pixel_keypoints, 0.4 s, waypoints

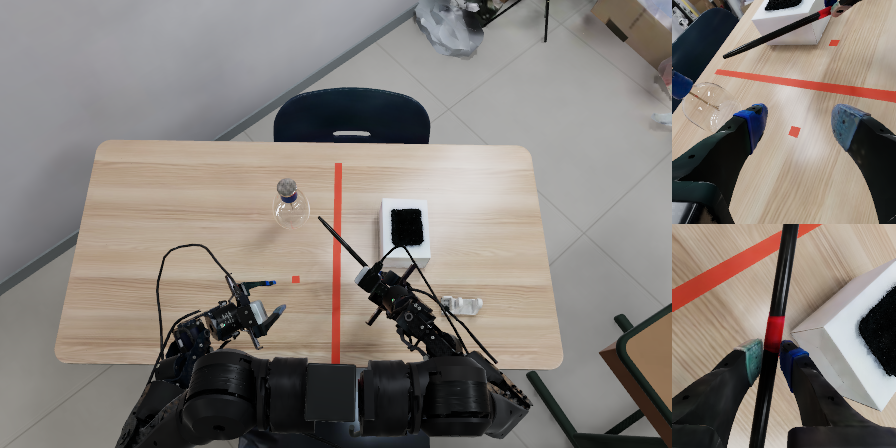R 96 127 1119, -30 -30 90, 60 -80 -7, 12. L -127 153 1039, 78 -35 52, 38 92 5, 50. Camera 1179, 1 -37 -93

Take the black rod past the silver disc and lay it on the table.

R566609487537581485541569484 L399624485451613501443570495
